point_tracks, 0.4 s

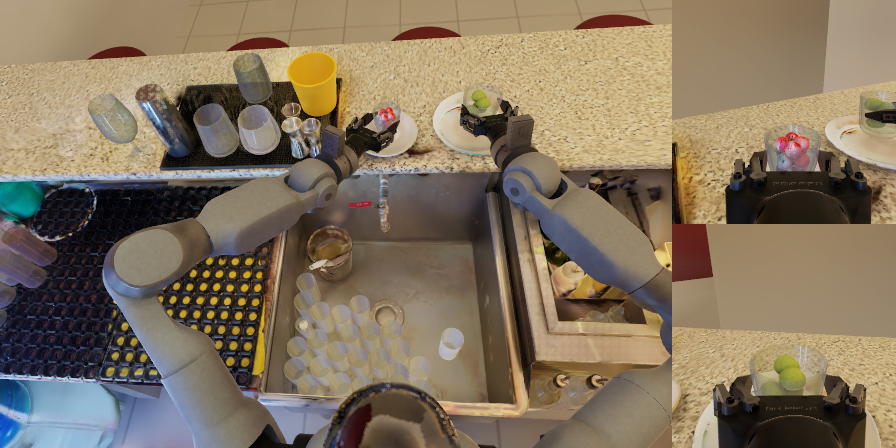R 337 -285 1023, -7 -69 72, 99 -15 -4, 82. L 121 -252 1040, 57 -59 57, 82 44 -37, 59. Camera 1088, -12 -50 -86
0: (497.4, 129.7, 0.937)
1: (458.4, 105.6, 1.025)
2: (501.9, 98.7, 1.021)
10: (359.5, 142.3, 0.972)
11: (401.4, 123.7, 1.025)
12: (372.7, 112.2, 1.055)

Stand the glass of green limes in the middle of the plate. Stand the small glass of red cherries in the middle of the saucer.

0: (496.5, 131.1, 0.940)
1: (466.4, 105.4, 1.027)
2: (492.2, 101.3, 1.025)
10: (359.2, 143.5, 0.975)
11: (393.3, 121.7, 1.037)
12: (379.7, 116.3, 1.051)
